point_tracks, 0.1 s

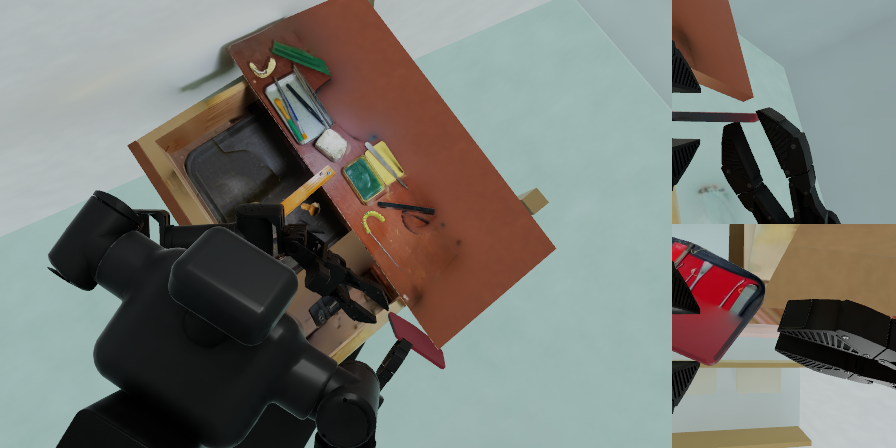R 150 267 1317, 58 -81 11, 1 -13 -99, 37. L 94 195 1332, 77 59 23, -64 71 30, 37. Camera 1539, 0 -8 -100
0: (372.8, 390.3, 1.304)
1: (402.2, 343.8, 1.345)
2: (405.4, 345.7, 1.289)
10: (336.7, 280.5, 1.303)
11: (369.7, 319.6, 1.340)
12: (386.5, 302.7, 1.323)

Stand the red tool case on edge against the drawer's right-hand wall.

0: (371.4, 389.7, 1.307)
1: (400.2, 343.2, 1.349)
2: (403.5, 344.7, 1.295)
10: (342.1, 285.1, 1.308)
11: (375.0, 323.8, 1.344)
12: (391.4, 307.2, 1.328)
